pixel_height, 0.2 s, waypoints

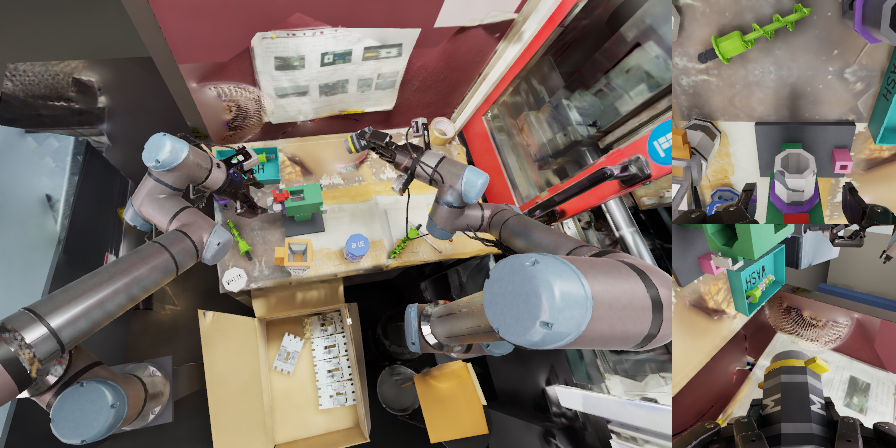R 148 706 496, -72 35 60, -47 -88 -5, 51. L -125 815 362, 51 85 9, -17 1 98, 70. Camera 982, 9 94 34, 100 -10 0

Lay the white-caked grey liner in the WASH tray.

R366140277500500500459 L270203133501499500500
